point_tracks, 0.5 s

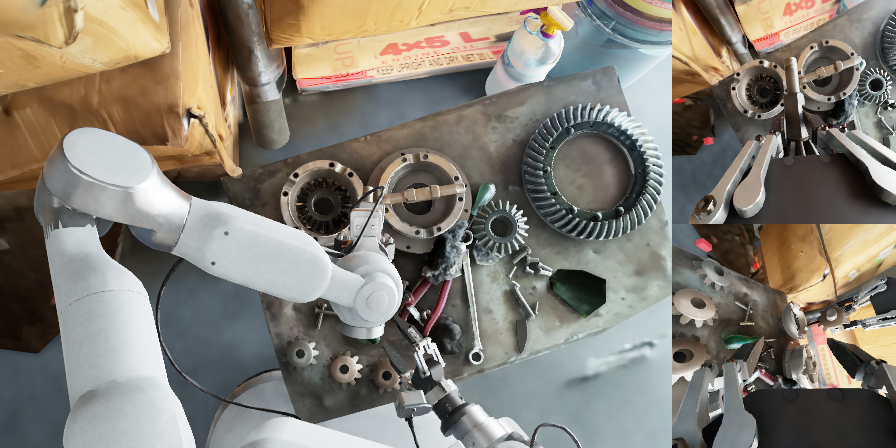R 94 183 1233, -55 -68 48, 14 -64 -75, 87. L 45 17 1215, 2 -20 98, 100 7 -1, 25. Camera 1399, 0 -16 -99
0: (435.0, 388.4, 1.176)
1: (385.4, 348.6, 1.274)
2: (397.8, 315.0, 1.193)
10: (364.2, 251.2, 1.097)
11: (376.6, 235.3, 1.214)
12: (349.9, 233.5, 1.215)

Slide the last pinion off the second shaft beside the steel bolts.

0: (424.7, 350.4, 1.187)
1: (378.2, 293.5, 1.256)
2: (382.4, 288.7, 1.149)
10: (363.9, 252.0, 1.098)
11: (369.0, 235.8, 1.215)
12: (357.0, 235.1, 1.216)
